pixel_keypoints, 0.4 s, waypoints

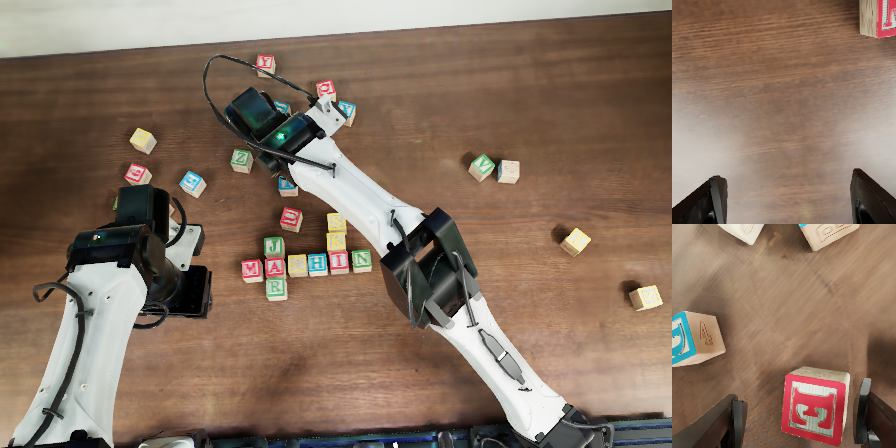R -59 -135 962, 8 -21 98, 72 69 9, 56. L -217 115 814, 5 35 94, 100 2 -6, 60. Camera 902, -4 -34 -94

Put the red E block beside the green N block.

R458399516454372516483413513 L325587500380618500326616500
